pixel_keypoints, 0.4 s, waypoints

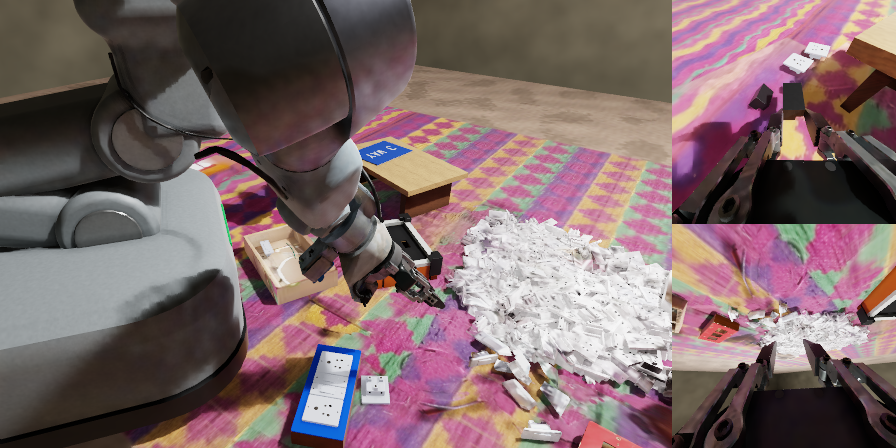R 166 122 754, 68 52 52, -25 -50 83, 40. L -65 -167 1455, 9 12 99, 99 6 -10, 28. Camera 663, 0 -86 -51

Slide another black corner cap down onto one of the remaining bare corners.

R555558500607627497591591502 L486393440493432434487432432
